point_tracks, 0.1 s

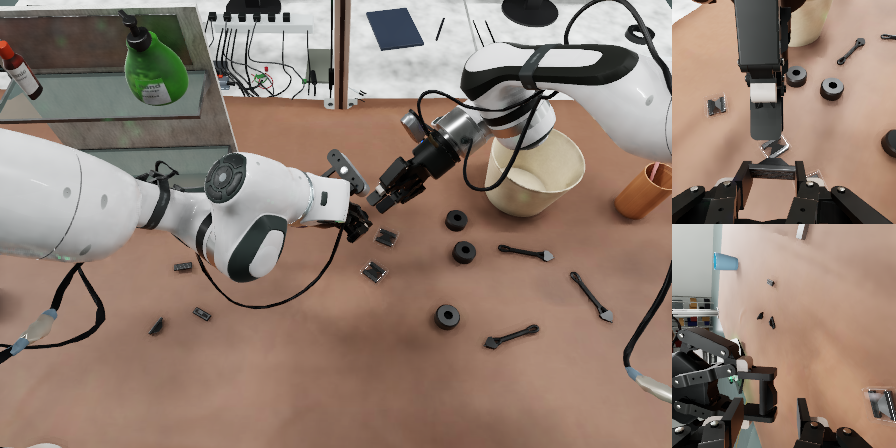R 81 -40 833, -76 63 19, 43 25 87, 48. L 48 -13 834, 56 13 82, 49 74 -45, 40. Camera 887, 1 -53 -85
0: (425.6, 164.1, 0.810)
1: (371.1, 198.7, 0.804)
2: (382.9, 208.8, 0.862)
10: (325.4, 207.4, 0.736)
11: (368.3, 228.6, 0.821)
12: (352.7, 206.3, 0.848)

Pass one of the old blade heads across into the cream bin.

0: (418.1, 170.6, 0.811)
1: (363.7, 205.2, 0.805)
2: (376.0, 214.8, 0.864)
10: (325.4, 207.4, 0.736)
11: (363.0, 221.0, 0.830)
12: (357.8, 213.5, 0.839)
